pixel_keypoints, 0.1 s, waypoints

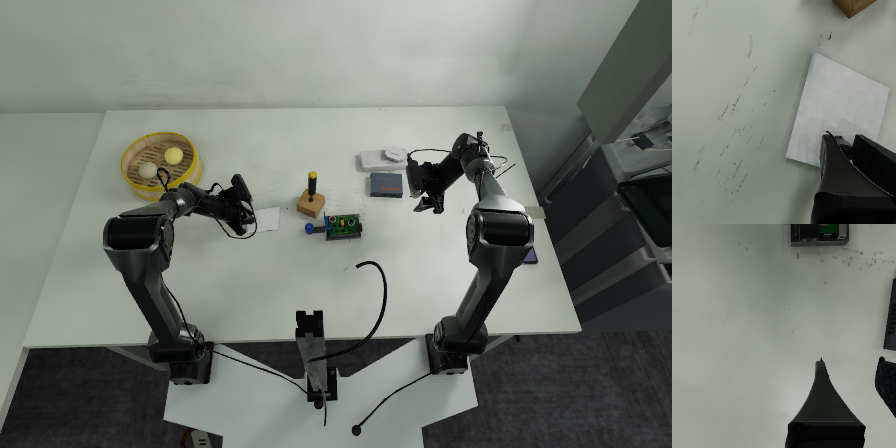R 215 -59 1025, -36 47 81, -10 -88 47, 38. L -242 -19 1088, 48 19 86, 46 78 -43, 16. Camera 972, 1 -50 -87

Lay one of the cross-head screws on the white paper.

R607428500583479502578454498 L385476503417493506414486499
